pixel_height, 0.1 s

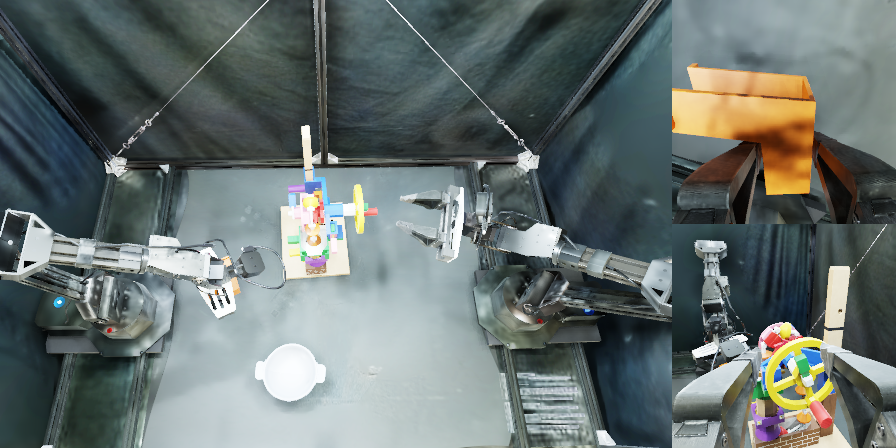R 144 733 373, -96 -21 18, 19 -3 98, 44. L -261 972 276, -7 100 7, 45 9 -89, 32. Camera 1043, 1 90 43, 100 -2 0

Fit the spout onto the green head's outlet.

R405211312500500500501 L220293076500501497488
